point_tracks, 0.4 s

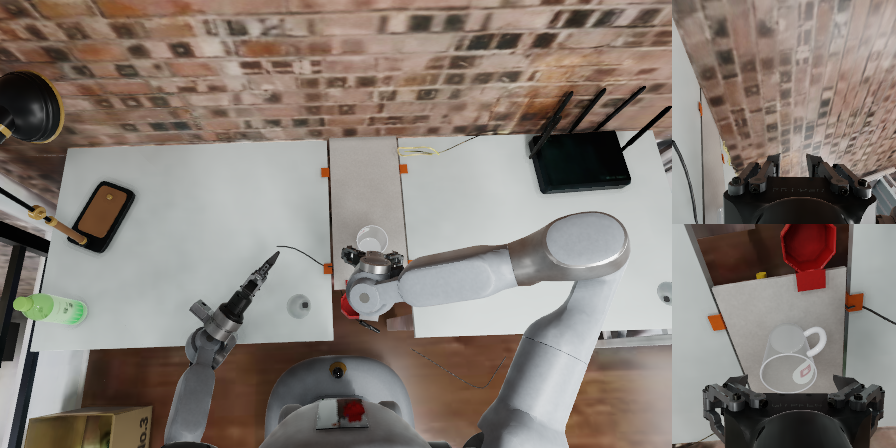R 91 65 1049, 7 -20 98, -99 -12 4, 101. L -153 79 1032, 61 -80 -2, 2 4 -100, 31. Camera 1148, 0 -31 -95
0: (372.7, 263.2, 0.932)
1: (395.5, 252.5, 1.046)
2: (348.2, 246.6, 1.052)
10: (246.4, 293.3, 1.034)
11: (273.8, 256.6, 1.006)
12: (276.4, 254.3, 1.057)

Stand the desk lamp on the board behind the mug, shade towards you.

0: (372.2, 248.1, 0.927)
1: (393.1, 240.0, 1.045)
2: (346.9, 228.9, 1.043)
10: (246.4, 293.3, 1.034)
11: (273.7, 256.6, 1.005)
12: (276.5, 254.3, 1.058)
